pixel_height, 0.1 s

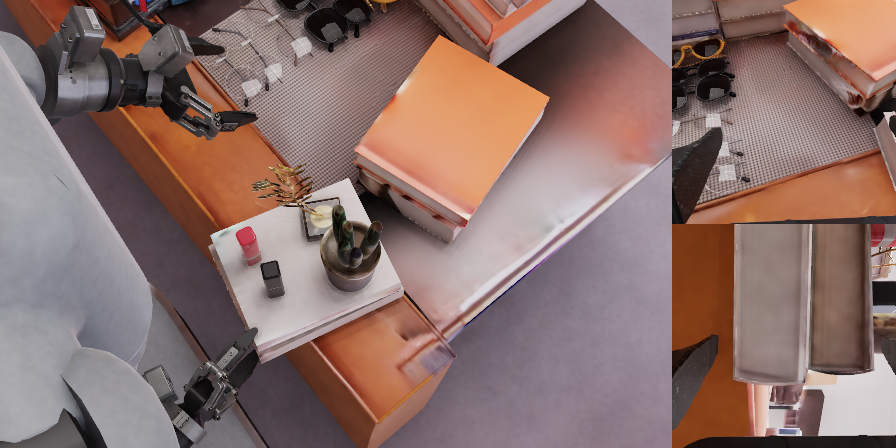R -94 1017 245, 64 1 77, 1 -100 0, 100. L -115 887 529, 74 59 32, 42 -4 -91, 100. Camera 1055, 0 93 36, 100 0 0

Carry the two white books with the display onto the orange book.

R268328041501500500500
